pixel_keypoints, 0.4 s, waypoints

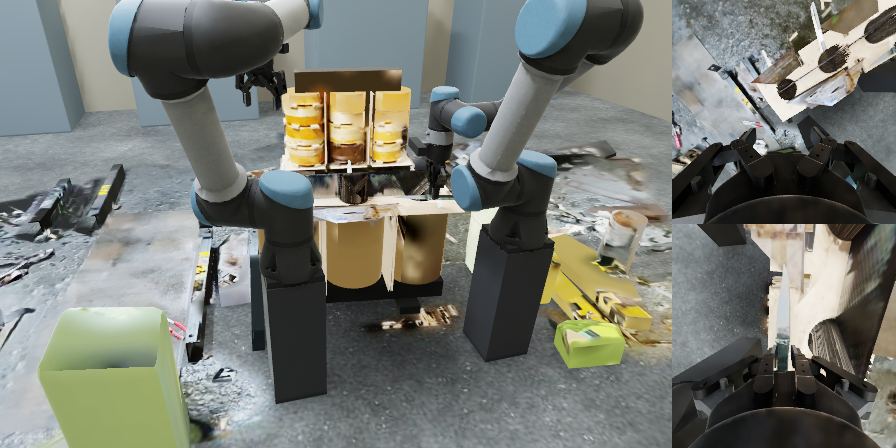R 294 -100 1424, -1 87 48, -16 -48 86, 21. L -200 -320 1288, -1 87 49, 90 22 -37, 85. Camera 653, 0 -88 -48

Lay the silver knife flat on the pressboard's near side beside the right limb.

R610399499606458505604453492 L424256500
